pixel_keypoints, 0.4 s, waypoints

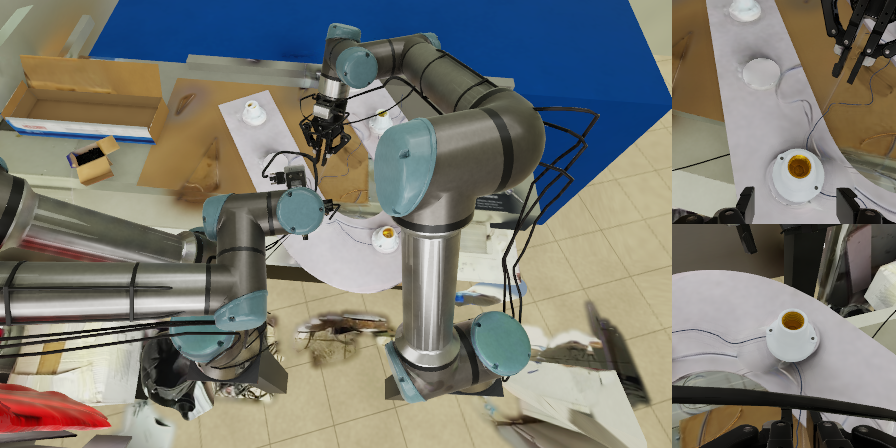R -40 -171 1010, -19 81 55, -94 -32 14, 15. L -84 -35 903, -9 -4 99, 99 -14 9, 66. Camera 942, 2 -46 -89

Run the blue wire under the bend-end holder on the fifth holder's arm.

R491352529486417527477412526 L470481542488477537451484536
